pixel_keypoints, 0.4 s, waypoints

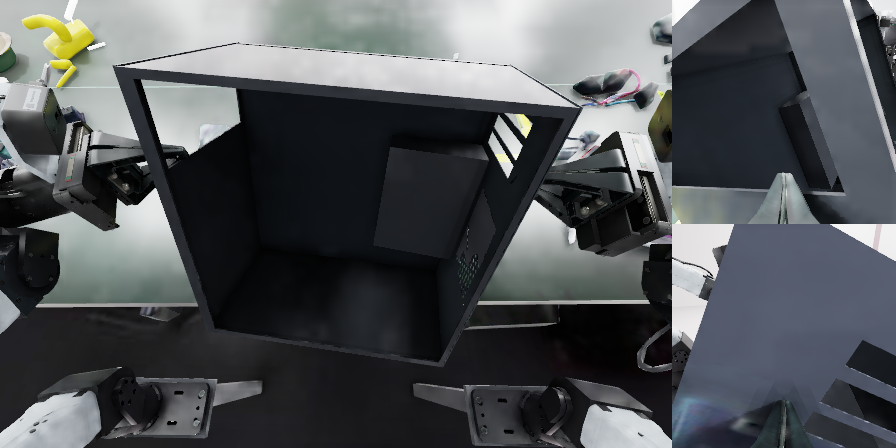R 186 -42 283, -98 -18 9, 20 -87 44, 0. L -175 -74 314, 95 -30 10, 31 82 -48, 0. Camera 554, 0 -45 -89

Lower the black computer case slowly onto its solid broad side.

R818474496687451490685426490 L220457450343441435344418436
